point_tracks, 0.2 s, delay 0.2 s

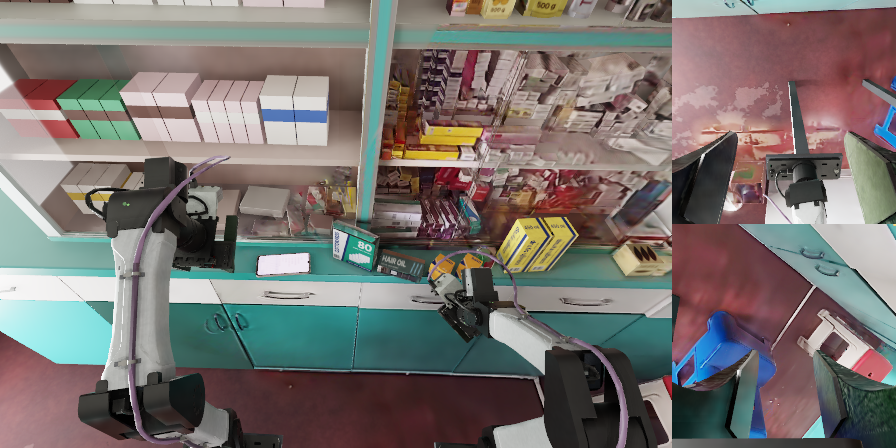R 351 260 878, 11 22 97, 75 -66 7, 45. L -254 83 672, 4 27 96, 100 4 -5, 87. Camera 1067, 0 -67 -75
0: (484.5, 326.3, 0.762)
1: (460.7, 331.6, 0.876)
2: (478.6, 314.6, 0.880)
10: (180.3, 254.1, 0.557)
11: (235.4, 266.3, 0.669)
12: (183.2, 264.0, 0.675)

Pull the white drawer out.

0: (470.4, 334.0, 0.814)
1: (452.8, 333.5, 0.933)
2: (465.5, 314.3, 0.933)
